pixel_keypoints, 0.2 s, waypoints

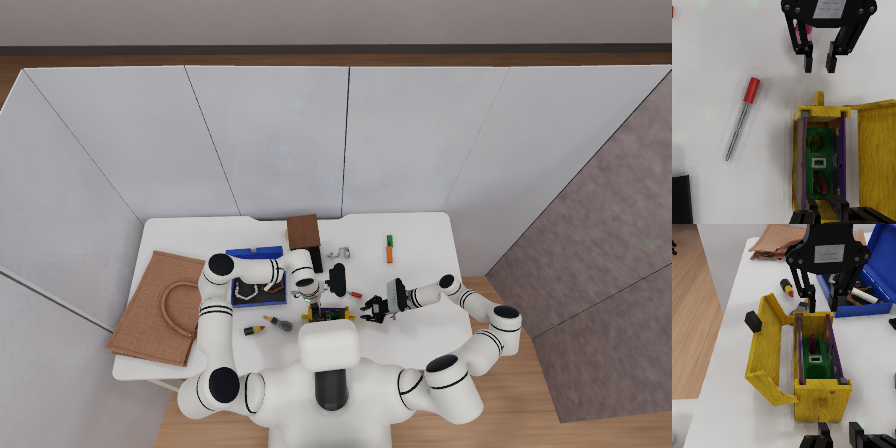R 95 294 1340, -73 34 60, -1 -88 48, 21. L -58 273 1309, 8 48 88, 4 88 -48, 22. Camera 1395, 2 -49 -87

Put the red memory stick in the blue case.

R558620500529643498528621502 L483610500484635501484621498
